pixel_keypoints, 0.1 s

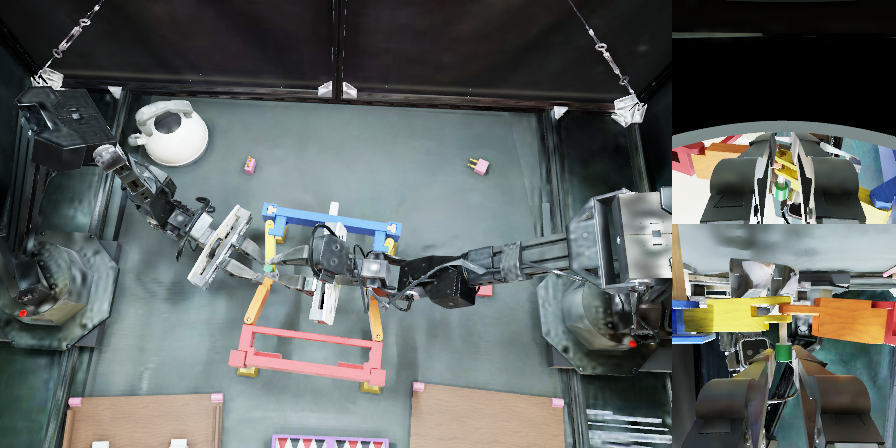R -100 71 812, -96 -6 28, -15 93 -33, 12. L -112 87 876, 87 47 -17, 50 -81 31, 12. Camera 924, 1 -35 -94

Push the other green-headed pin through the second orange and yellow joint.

R511577502439558500436576505 L376526500438567499430586501
